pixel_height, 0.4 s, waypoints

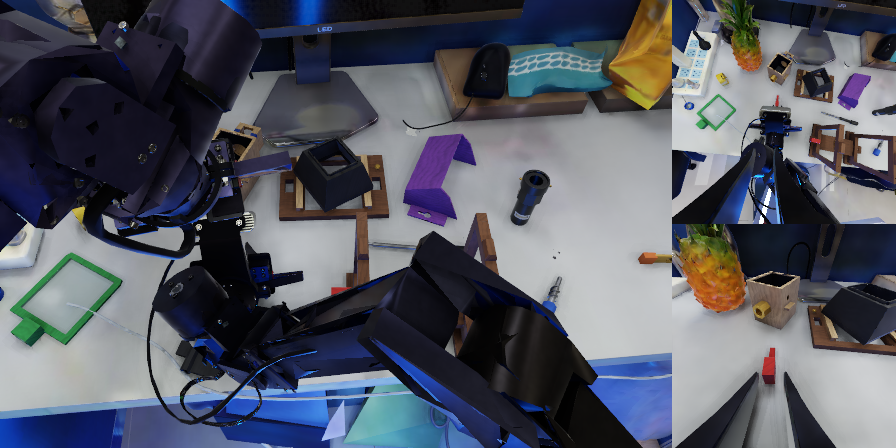R -134 584 395, -12 38 92, 99 -1 13, 27. L -125 343 292, -12 82 56, 97 -1 22, 21. Camera 607, 0 80 61, 100 0 0

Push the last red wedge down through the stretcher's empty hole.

R234249014499499500501 L191195263500500500500
